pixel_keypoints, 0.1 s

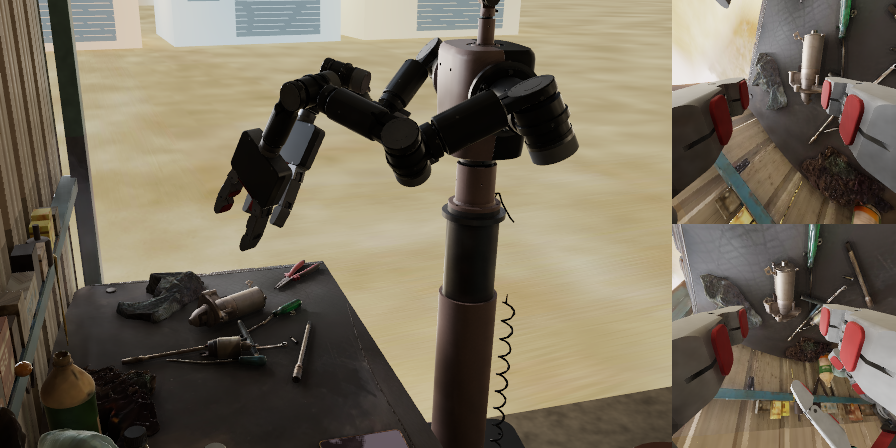R -188 -20 1814, -40 92 -2, 65 27 -71, 101. L -241 7 1672, -38 62 69, 54 75 -39, 101. Base. Camera 856, 0 -94 -34

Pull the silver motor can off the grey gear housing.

R446425500415480499440497502 L414456500413536499387474501 B509504498
